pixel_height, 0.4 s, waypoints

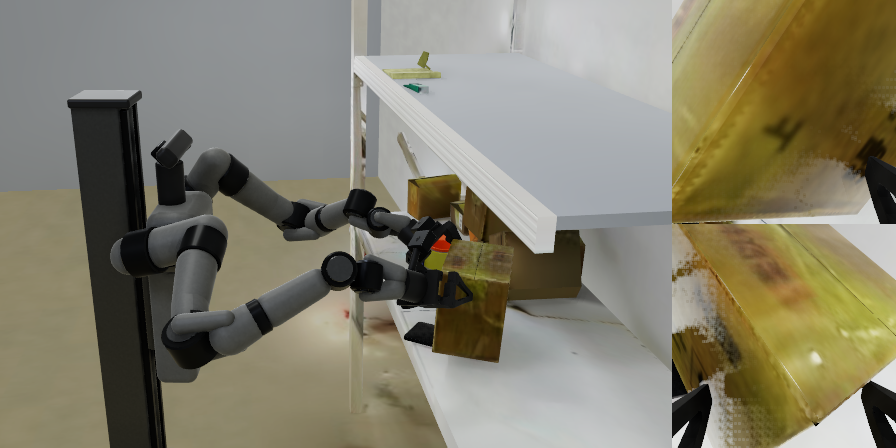R 219 654 1384, 77 43 47, 62 -35 -70, 90. L 252 674 1570, 72 49 -49, -69 56 -45, 90. Base. Camera 814, 0 34 94, 100 0 0

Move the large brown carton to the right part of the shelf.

R457310157502503501499 L463279138500502500499 B500500500
